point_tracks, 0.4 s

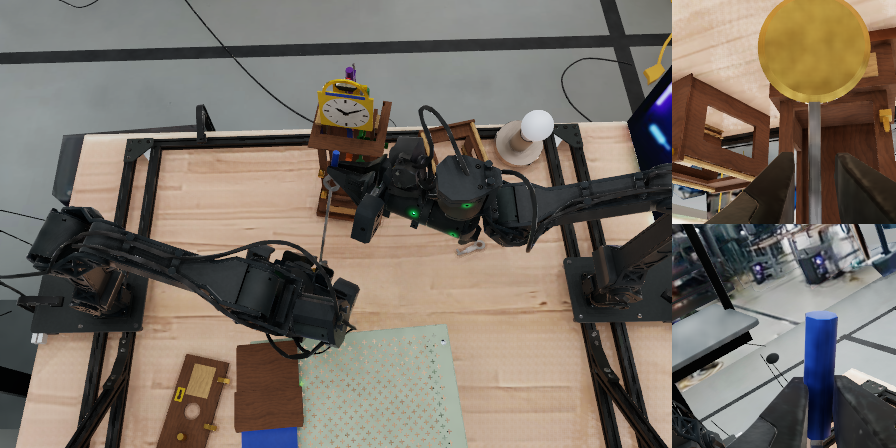R 1 -75 743, -90 -37 22, 42 -60 69, 9. L -29 64 871, 34 -28 90, -90 -37 22, 14. Camera 1009, -4 -41 -91
0: (417.0, 201.3, 0.716)
1: (332.6, 175.8, 0.733)
2: (341.1, 165.1, 0.753)
10: (287.9, 292.0, 0.763)
11: (309.3, 259.1, 0.874)
12: (327.8, 267.0, 0.867)

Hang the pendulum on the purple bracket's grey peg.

0: (412.4, 178.8, 0.687)
1: (327.2, 148.1, 0.707)
2: (333.9, 140.4, 0.720)
10: (282.2, 296.7, 0.744)
11: (304.8, 262.7, 0.856)
12: (323.5, 270.8, 0.849)
